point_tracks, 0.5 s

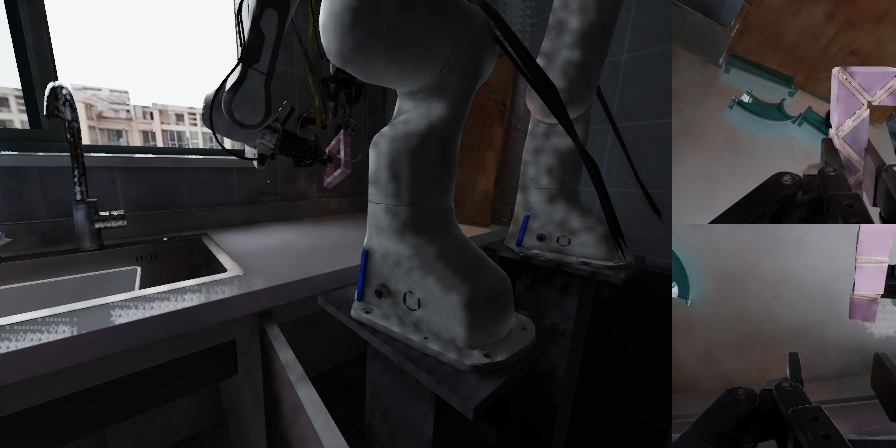R 19 -339 850, -2 98 19, -88 7 -47, 44. L -25 -188 826, 84 24 49, 55 -36 -75, 15. Camera 183, 0 -98 -19
0: (343.2, 70.8, 0.826)
1: (351.0, 114.6, 0.864)
2: (332.9, 112.2, 0.835)
10: (290.7, 145.7, 0.767)
11: (330.7, 157.9, 0.813)
12: (324.5, 164.2, 0.839)

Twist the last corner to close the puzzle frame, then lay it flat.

0: (365.8, 65.9, 0.851)
1: (373.0, 108.6, 0.889)
2: (355.9, 106.3, 0.860)
10: (303.7, 138.2, 0.772)
11: (331.9, 169.9, 0.819)
12: (327.9, 170.9, 0.835)
